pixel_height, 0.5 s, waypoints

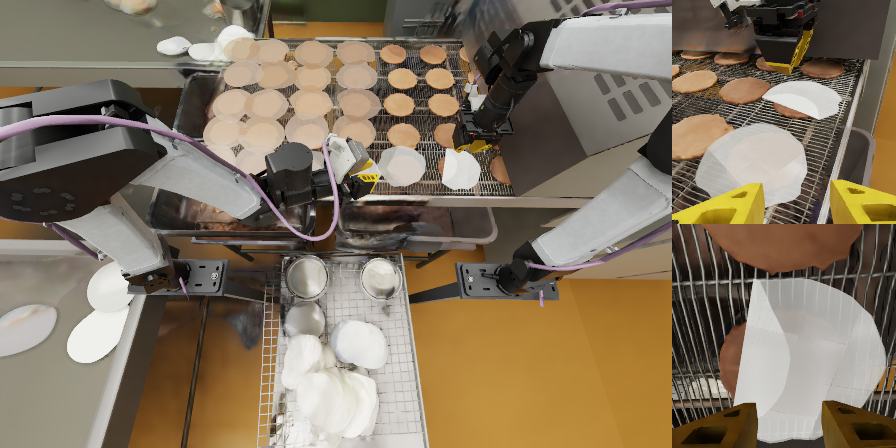R 322 482 387, 1 100 -2, 100 -1 -2, 28. L 72 431 286, 91 16 37, 38 -1 -93, 28. Camera 926, 0 93 36, 100 0 0

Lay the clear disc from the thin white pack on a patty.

R459158412500500501501 L371171495500500500501
